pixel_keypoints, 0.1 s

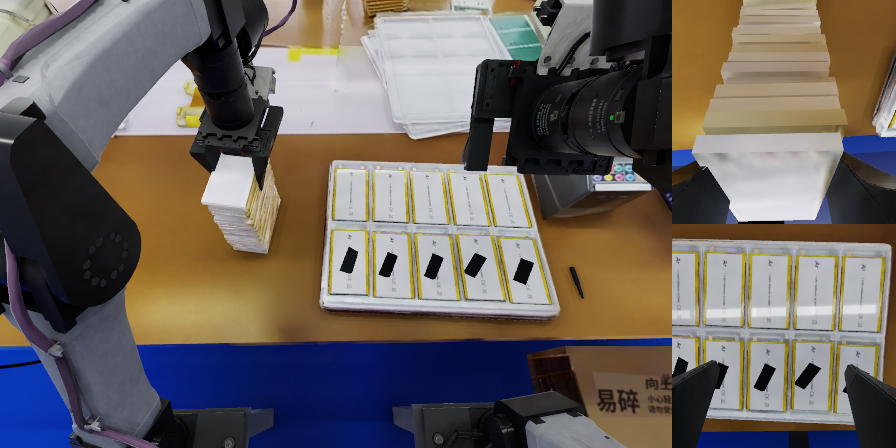R 199 -83 389, 2 -26 96, 100 4 -1, 87. L -142 -70 497, -1 48 88, 99 12 -5, 56. Camera 551, 0 -46 -89

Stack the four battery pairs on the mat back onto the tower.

R736408501621393500715398500 L384342504428437503386429502
